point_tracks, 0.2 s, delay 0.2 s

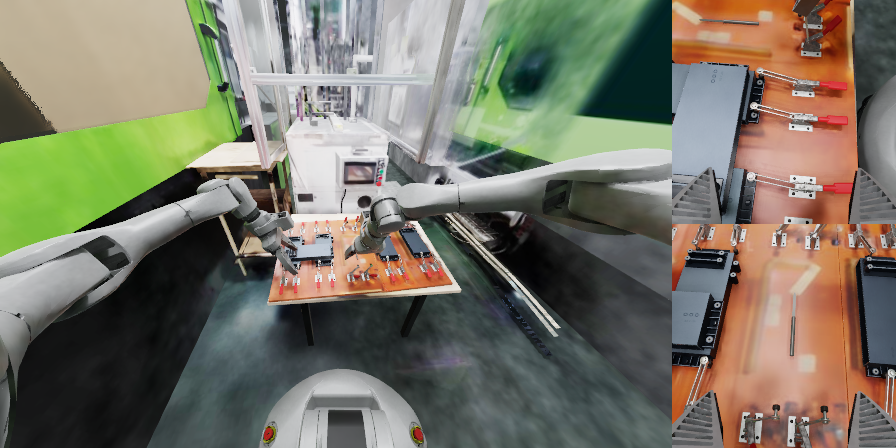R 103 127 764, -7 46 88, 99 -9 13, 119. L -163 142 743, 42 69 59, 18 57 -80, 119. Base. Camera 659, 0 -81 -58
0: (367.9, 244.4, 0.658)
1: (344.6, 257.1, 0.755)
2: (377.8, 253.2, 0.773)
10: (276.4, 240.5, 0.672)
11: (294.8, 273.7, 0.687)
12: (294.5, 248.0, 0.799)
base: (0.000, 0.000, 0.000)

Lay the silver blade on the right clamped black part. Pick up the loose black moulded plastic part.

0: (367.9, 244.4, 0.658)
1: (344.7, 257.2, 0.755)
2: (377.6, 253.3, 0.773)
10: (276.3, 240.5, 0.672)
11: (294.8, 273.7, 0.687)
12: (294.5, 248.0, 0.798)
base: (0.017, 0.010, -0.010)
